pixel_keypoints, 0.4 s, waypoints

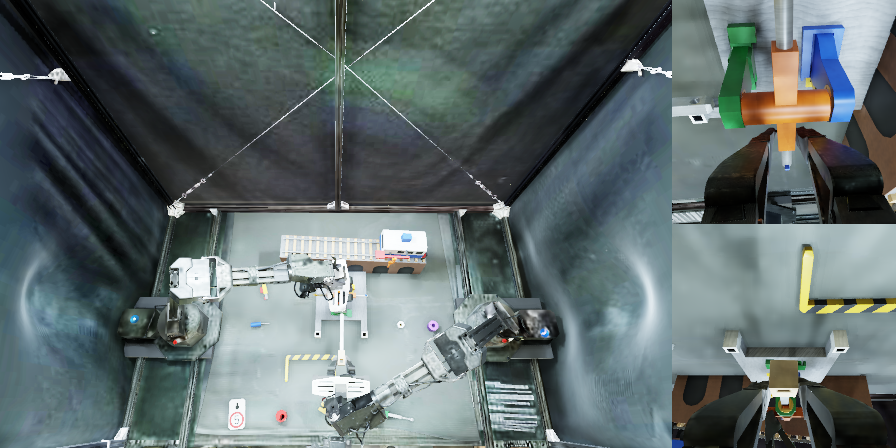R 16 387 1071, 2 -30 95, -100 -2 2, 20. L 42 215 1148, 26 43 87, 2 -90 44, 14. Camera 1228, 0 -44 -90

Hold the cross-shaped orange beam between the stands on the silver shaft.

R505747500510702500500702500 L504588507514601503514610508
